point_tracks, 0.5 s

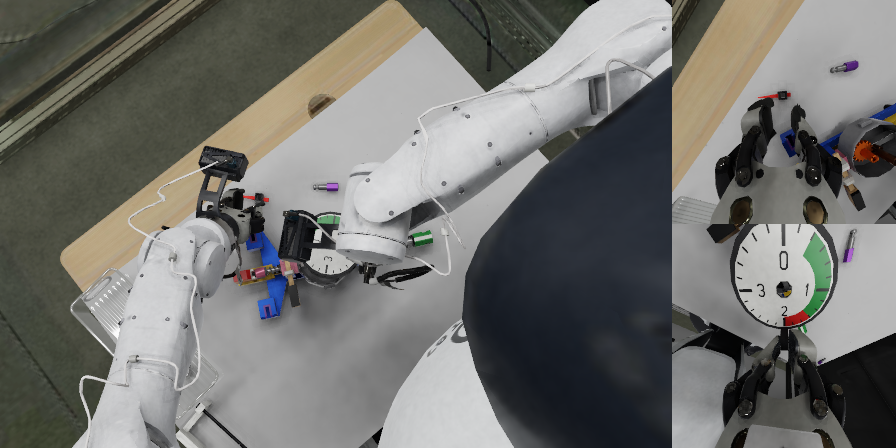R 51 36 921, 1 19 98, 15 -97 19, 10. L -147 -30 1056, 25 -35 90, 96 20 -19, 22. Camera 1082, 0 -18 -98
0: (374.0, 234.0, 0.803)
1: (368.6, 258.2, 0.918)
2: (371.4, 238.4, 0.923)
10: (220.9, 231.4, 0.947)
11: (261.7, 208.8, 1.052)
12: (238.5, 203.9, 1.060)

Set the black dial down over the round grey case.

0: (365.9, 241.3, 0.818)
1: (362.0, 259.9, 0.934)
2: (364.1, 247.0, 0.937)
10: (220.9, 231.4, 0.947)
11: (261.5, 208.8, 1.052)
12: (238.7, 204.0, 1.060)
